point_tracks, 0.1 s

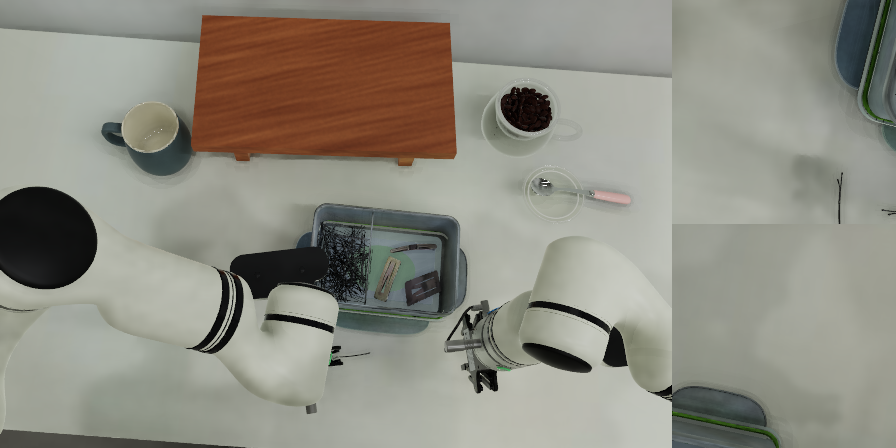R 161 161 743, -2 30 95, 11 95 -29, 18. L -39 181 790, -2 29 96, 99 -13 6, 18. Camera 851, 2 -30 -95
0: (494.8, 345.5, 0.628)
1: (465.8, 340.5, 0.748)
2: (471.2, 372.0, 0.737)
10: (303.7, 356.2, 0.676)
11: (320.8, 361.8, 0.792)
12: (291.4, 366.0, 0.789)

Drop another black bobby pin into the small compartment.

0: (494.7, 345.4, 0.628)
1: (465.7, 340.6, 0.748)
2: (471.1, 371.9, 0.737)
10: (304.3, 358.2, 0.695)
11: (321.3, 364.1, 0.811)
12: (292.5, 368.4, 0.808)
